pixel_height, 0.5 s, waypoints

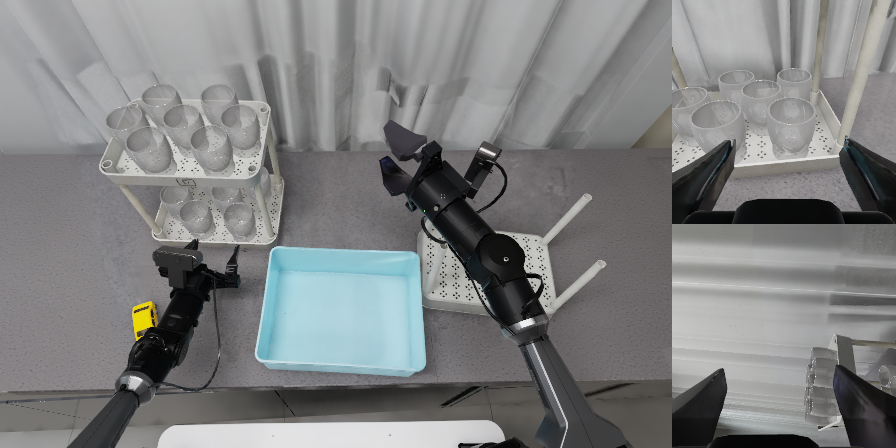R 81 460 420, -57 -7 82, 2 100 9, 81. L -250 730 389, 16 29 95, 99 -1 -16, 82. Camera 852, 0 85 52, 100 0 0

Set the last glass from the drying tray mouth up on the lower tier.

R389147392500500500501 L209256143503500500501
